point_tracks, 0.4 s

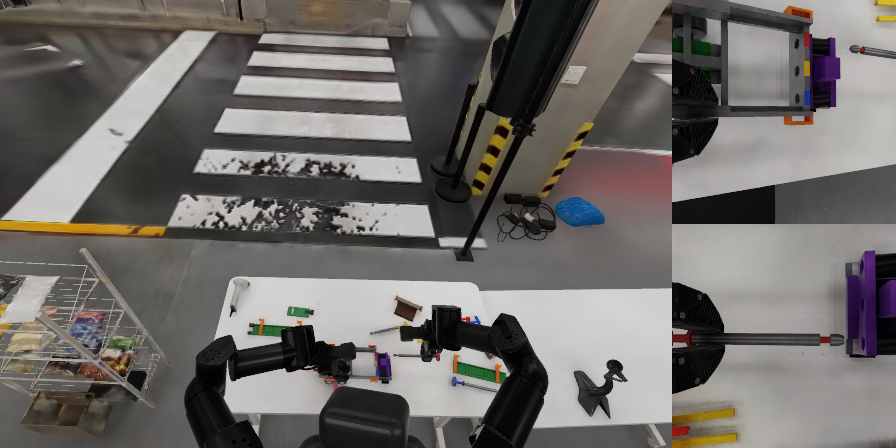R 349 518 1348, -3 69 72, 2 -72 69, 11. L 33 562 1279, 48 61 63, -2 73 -69, 12. Camera 1398, 3 -69 -72
0: (431.6, 342.0, 1.261)
1: (425.3, 359.4, 1.337)
2: (424.1, 351.6, 1.358)
10: (329.2, 362.9, 1.203)
11: (344.9, 378.8, 1.268)
12: (344.9, 369.9, 1.290)

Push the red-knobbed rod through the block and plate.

0: (429.5, 343.5, 1.272)
1: (423.1, 359.2, 1.352)
2: (422.3, 354.2, 1.366)
10: (329.2, 362.9, 1.203)
11: (344.9, 377.1, 1.272)
12: (344.9, 371.6, 1.286)
